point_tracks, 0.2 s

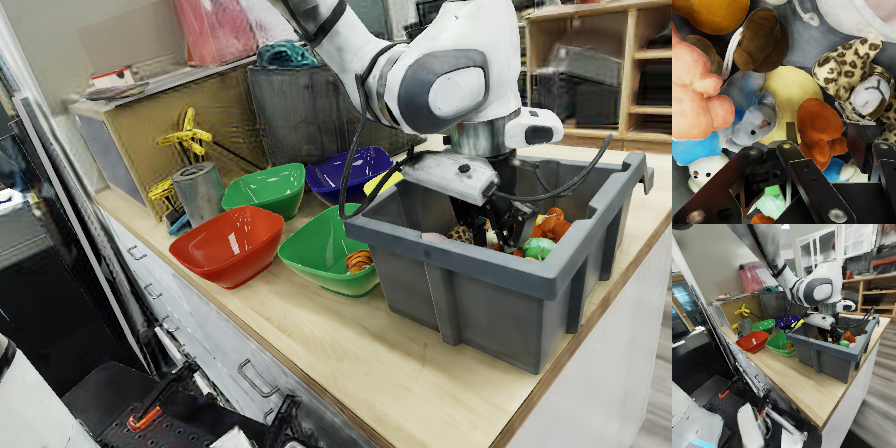R 235 41 634, 23 85 47, -51 -31 81, 44. Camera 434, -23 -85 -47
0: (488.2, 179.3, 0.578)
1: (510.9, 259.6, 0.608)
2: (476.6, 244.4, 0.660)

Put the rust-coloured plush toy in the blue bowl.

0: (487.1, 184.9, 0.579)
1: (509.9, 264.6, 0.610)
2: (475.5, 249.0, 0.662)
